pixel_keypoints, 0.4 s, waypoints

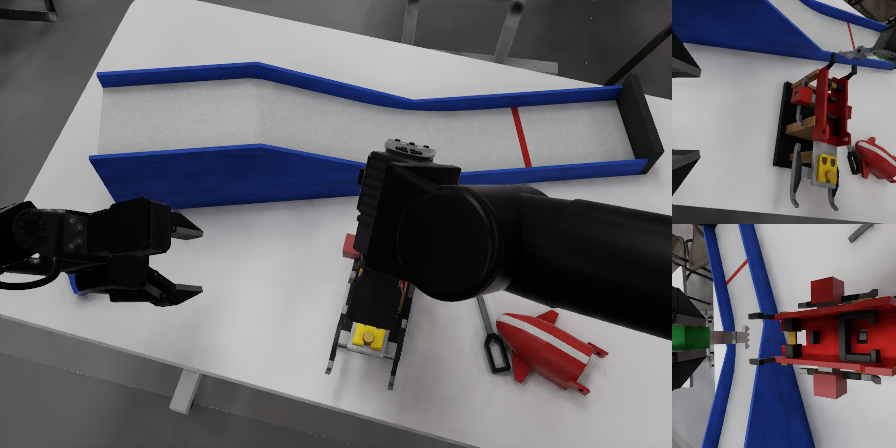R 80 -55 753, 16 -21 96, -97 -24 10, 17. L -164 42 745, 60 15 79, 4 98 -22, 55. Camera 853, 0 -44 -90

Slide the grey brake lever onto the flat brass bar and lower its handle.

R555509556572479549556473546 L248510522336596517341494524
